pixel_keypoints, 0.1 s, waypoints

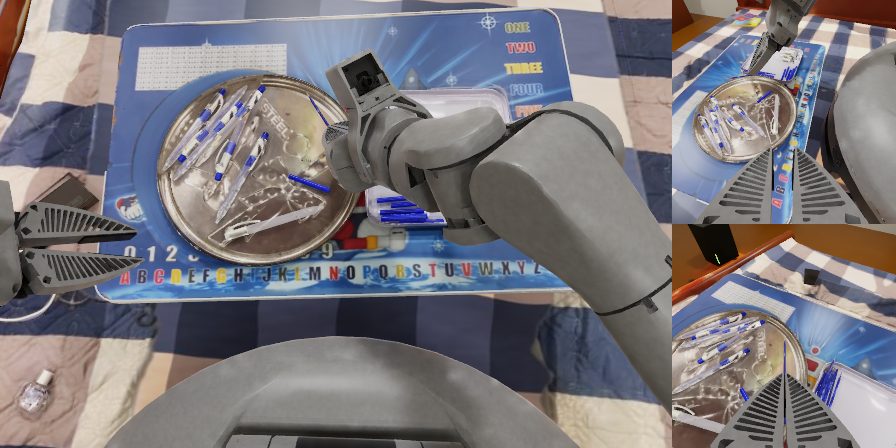R 0 -114 734, -29 -23 93, 86 -49 14, 0. L -225 26 622, 63 4 78, 31 90 -30, 25. Camera 729, -2 -30 -95

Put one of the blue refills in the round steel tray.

R528366512486362508500349509 L169536499294569498285506500
